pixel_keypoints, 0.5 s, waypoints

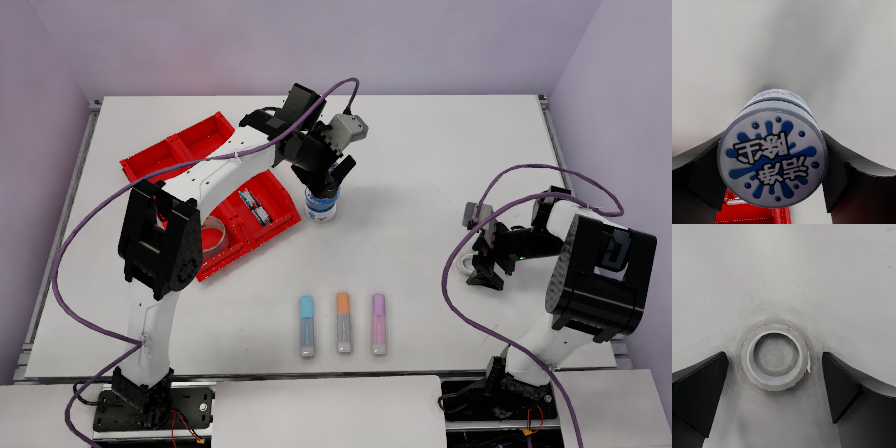R 280 79 1037, -70 18 70, 28 -82 49, 75. L -23 -88 1028, 49 16 86, 53 73 -44, 66. Camera 953, 1 -51 -86

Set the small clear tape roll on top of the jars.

R693546501634574510638541491 L455411497494444507483421489
